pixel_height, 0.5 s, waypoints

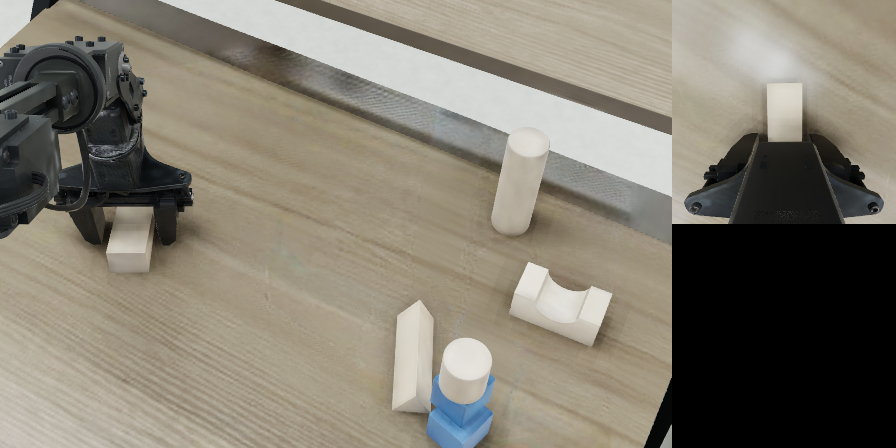R -156 561 438, -1 100 2, 100 1 1, 49. Camera 573, 0 79 61, 100 0 0

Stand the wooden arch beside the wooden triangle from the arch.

R168190070499475500507
